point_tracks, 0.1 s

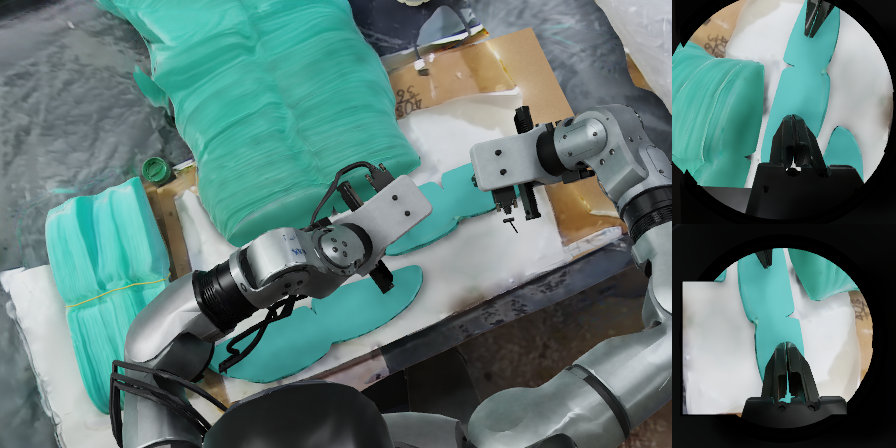R 170 -52 841, -54 20 82, -21 -97 10, 0. L 67 -2 839, 48 -24 84, 59 80 -12, 0. Camera 854, -3 -12 -99
0: (563.5, 149.6, 0.744)
1: (483.5, 187.5, 0.840)
2: (479.5, 171.0, 0.843)
10: (344.4, 249.3, 0.738)
11: (398.4, 228.8, 0.838)
12: (388.0, 215.1, 0.841)

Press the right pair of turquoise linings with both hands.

0: (564.3, 145.4, 0.728)
1: (485.9, 201.1, 0.823)
2: (473.9, 149.5, 0.829)
10: (323.2, 255.7, 0.719)
11: (393.6, 251.8, 0.816)
12: (364.1, 207.0, 0.823)
